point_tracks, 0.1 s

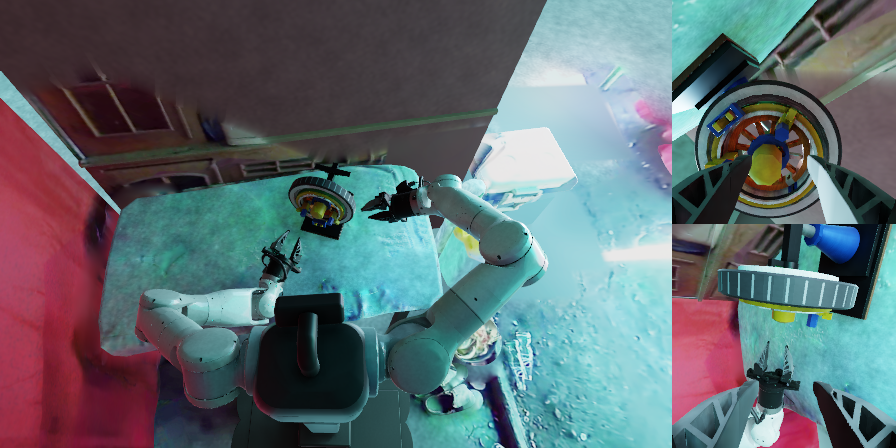R 96 -30 1221, -82 15 55, 55 47 69, 45. L -143 45 1342, 31 -83 46, -73 -52 -45, 44. Camera 1320, 0 -50 -86
0: (403.8, 207.3, 1.155)
1: (362.3, 209.0, 1.199)
2: (373.0, 219.4, 1.243)
10: (279.7, 269.3, 1.287)
11: (285.6, 232.6, 1.328)
12: (300.5, 242.2, 1.356)

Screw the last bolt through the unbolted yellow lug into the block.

0: (403.7, 207.3, 1.155)
1: (362.2, 209.0, 1.199)
2: (372.9, 219.4, 1.243)
10: (279.3, 270.0, 1.285)
11: (285.1, 233.2, 1.325)
12: (300.2, 242.9, 1.354)
